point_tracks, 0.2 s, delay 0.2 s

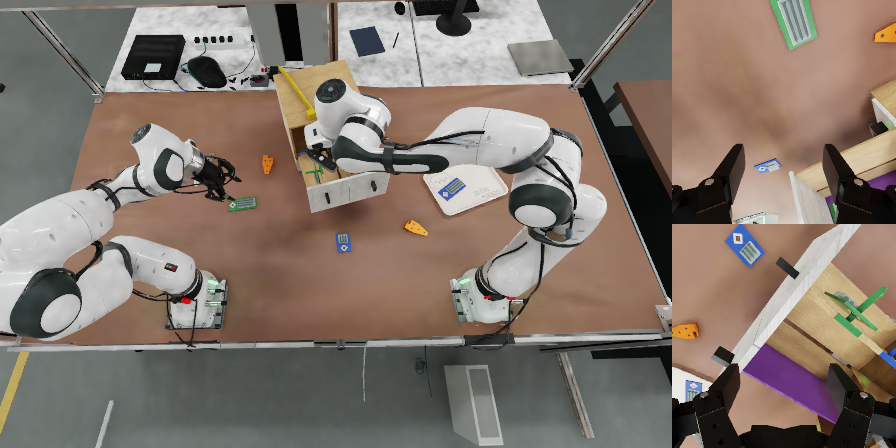R 22 -193 1035, 10 29 95, -81 -53 24, 80. L -353 -119 1113, 42 32 85, 24 -94 24, 66. Camera 1192, -2 -41 -91
0: (339.5, 145.2, 0.921)
1: (355.3, 172.2, 1.023)
2: (330.3, 157.2, 1.047)
10: (208.7, 174.3, 1.012)
11: (238.7, 178.6, 1.124)
12: (231.0, 201.2, 1.103)

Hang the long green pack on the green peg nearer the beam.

0: (327.6, 142.4, 0.924)
1: (342.9, 172.4, 1.023)
2: (322.2, 153.6, 1.053)
10: (206.9, 177.6, 1.084)
11: (236.1, 181.4, 1.194)
12: (231.2, 202.5, 1.167)
